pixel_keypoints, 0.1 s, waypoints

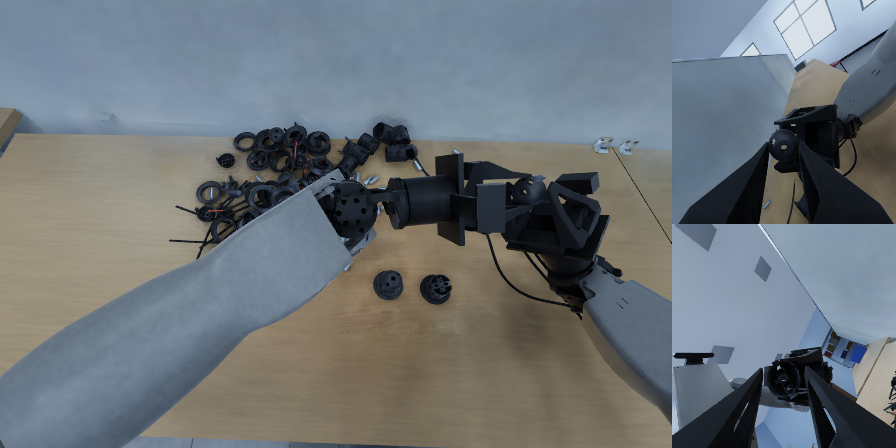R 236 -39 369, -66 -60 -45, -52 -7 85, 49. L 222 -39 368, 100 -9 4, 8 98 17, 35. Base. Head 0 62. Camera 573, -1 -42 -91

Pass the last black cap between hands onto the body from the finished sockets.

R728538497732454491667454502 L584466504682479497682426503 B500500499 E500500
